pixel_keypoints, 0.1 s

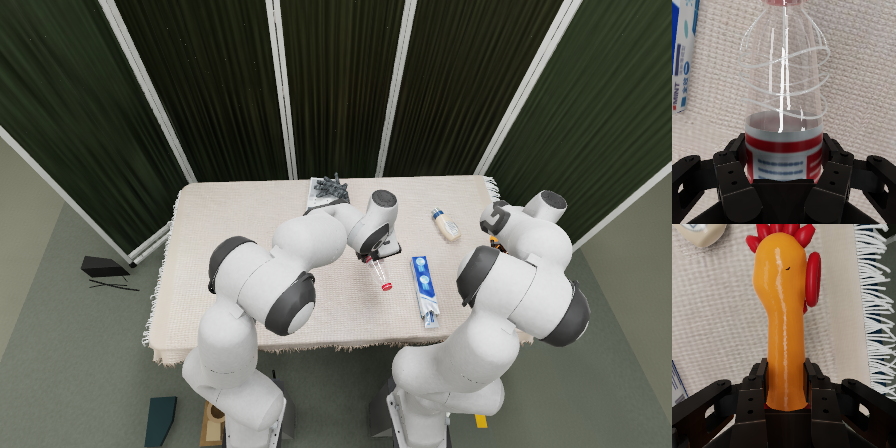R 562 113 1227, -4 54 84, 99 15 -5, 27. L 128 111 1238, 0 55 84, -95 27 -18, 59. Camera 1245, 3 -54 -84

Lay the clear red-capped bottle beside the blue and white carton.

R680523500661549500667550501 L552524492541552496552549489
